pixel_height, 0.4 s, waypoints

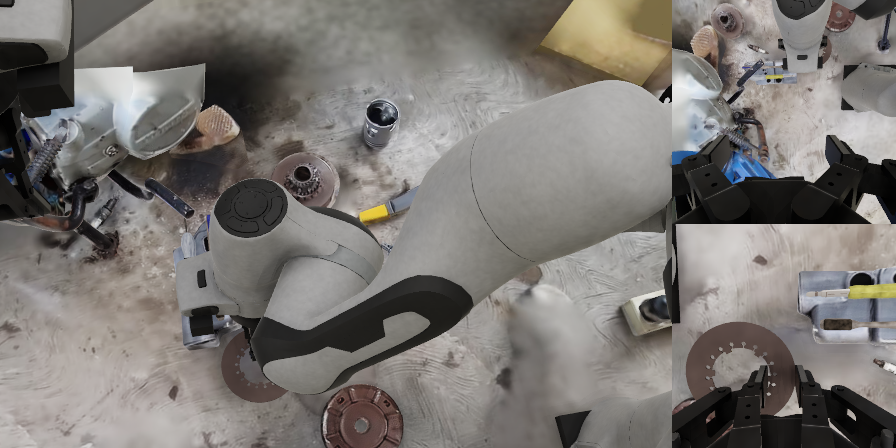R -109 917 214, -9 99 -14, -18 12 98, 25. L -246 498 261, 0 100 0, 15 0 -99, 85. Camera 1019, 0 93 38, 100 0 0

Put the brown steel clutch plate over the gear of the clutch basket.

R322232103511554500475
